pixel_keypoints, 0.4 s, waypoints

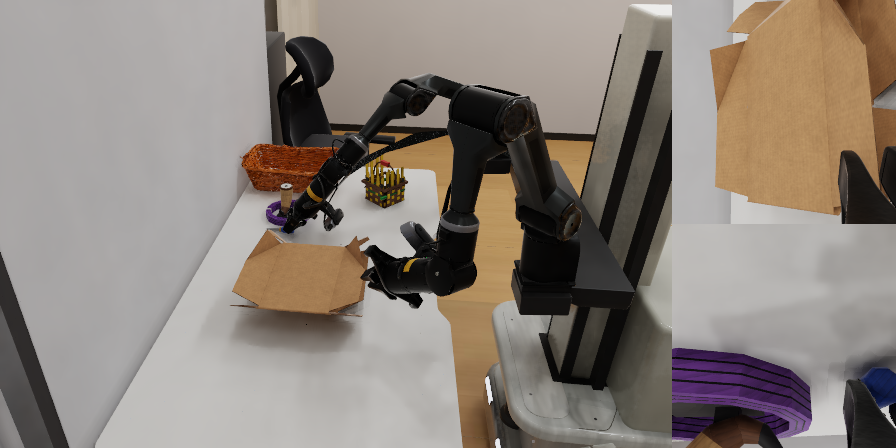R -124 8 1486, -55 63 55, -29 48 -83, 16. L 67 102 1048, -53 11 84, 63 71 31, 16. Camera 758, 0 -87 -49

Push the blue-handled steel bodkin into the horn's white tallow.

R477443492456486487453491496 L576578500542592501528569499
